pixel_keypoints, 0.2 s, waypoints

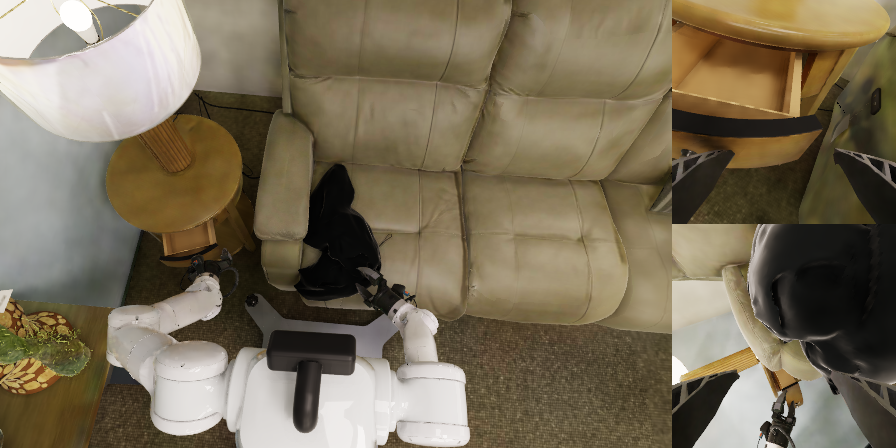R 75 185 1346, -68 -53 50, -6 73 68, 86. L -429 112 1411, -16 -47 87, 92 -39 -5, 86. Camera 1310, 2 -37 -93

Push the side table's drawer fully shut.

L372559506390521504362539505
